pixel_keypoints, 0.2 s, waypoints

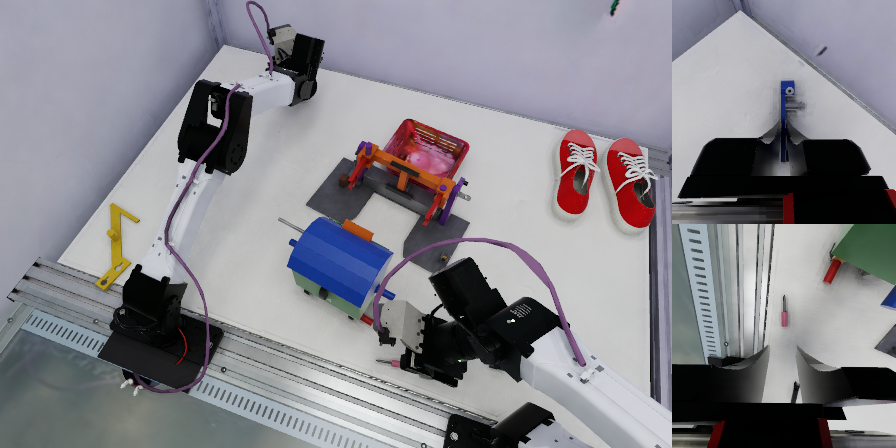R 144 225 738, -48 40 78, 19 -82 53, 41. L -128 -348 1133, -35 -45 82, 92 -34 21, 7. Camera 800, 1 -53 -85

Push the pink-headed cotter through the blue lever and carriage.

R632681511576730504579671508 L463309500453292499445295501
